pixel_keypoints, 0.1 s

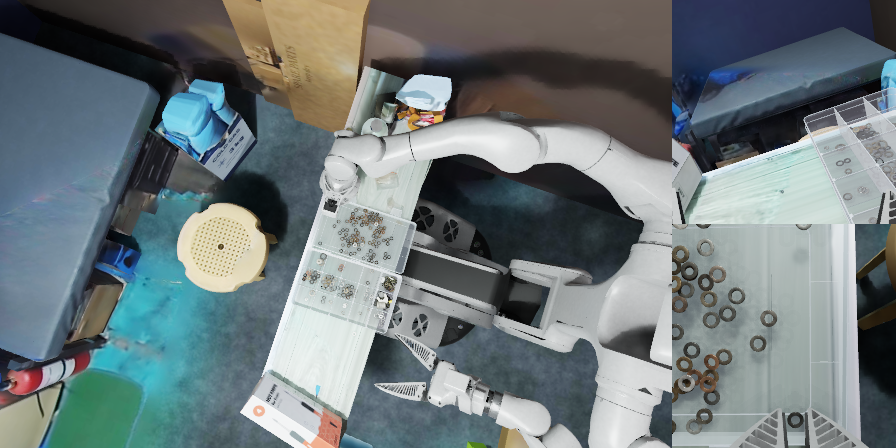R 2 -66 1266, -4 25 97, -95 -30 3, 12. L 131 339 1091, -88 -26 41, 42 -82 38, 119. Camera 1278, 0 -10 -99

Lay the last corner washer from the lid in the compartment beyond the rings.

R503446499507469499493463499
